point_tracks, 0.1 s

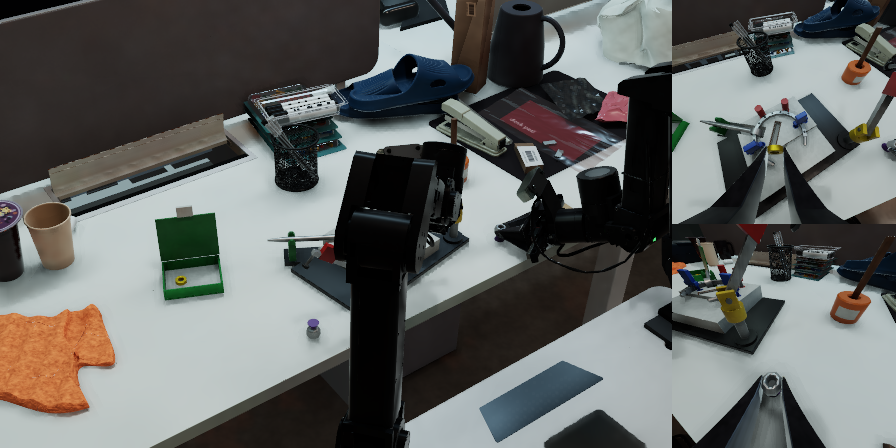R 287 11 1476, -83 5 56, 45 -54 71, 20. L 86 -16 1356, -30 1 96, 95 -10 29, 17. Camera 918, 0 -80 -60
0: (572.7, 226.7, 1.409)
1: (500.3, 236.7, 1.462)
2: (507.5, 223.9, 1.490)
10: (420.4, 211.9, 1.241)
11: (401.8, 212.9, 1.361)
12: (379.6, 215.2, 1.350)

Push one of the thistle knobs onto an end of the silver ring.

0: (572.9, 226.6, 1.409)
1: (501.2, 235.0, 1.465)
2: (506.8, 225.3, 1.487)
10: (444.4, 239.1, 1.272)
11: (418.5, 228.3, 1.389)
12: (405.1, 226.2, 1.381)
